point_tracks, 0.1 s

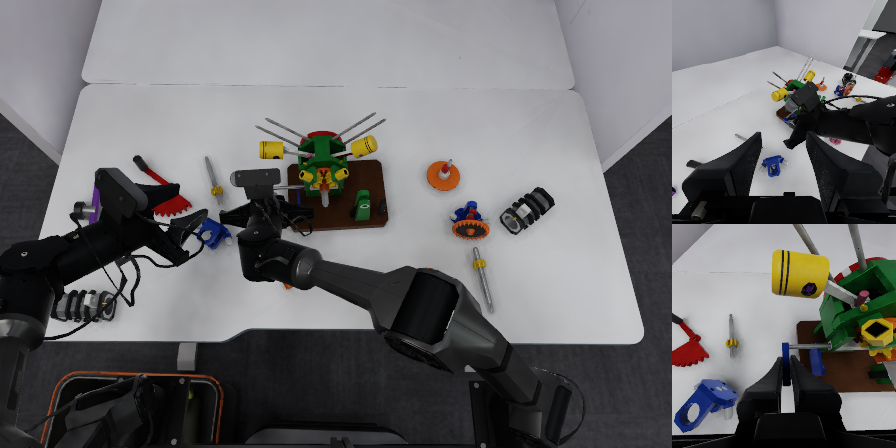R -125 -46 839, -7 -39 92, 100 -6 4, 9. L -229 -31 674, 58 -41 71, 75 62 -25, 57. Camera 849, 2 -39 -92
0: (265.2, 224.7, 0.729)
1: (262.6, 200.2, 0.839)
2: (278.1, 199.2, 0.840)
10: (112.5, 237.6, 0.589)
11: (202.8, 219.3, 0.664)
12: (169.5, 188.6, 0.683)

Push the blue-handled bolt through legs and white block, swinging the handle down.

0: (268.7, 225.0, 0.730)
1: (268.1, 200.4, 0.839)
2: (278.7, 199.7, 0.840)
10: (112.5, 237.7, 0.589)
11: (202.9, 219.4, 0.664)
12: (169.2, 188.5, 0.683)
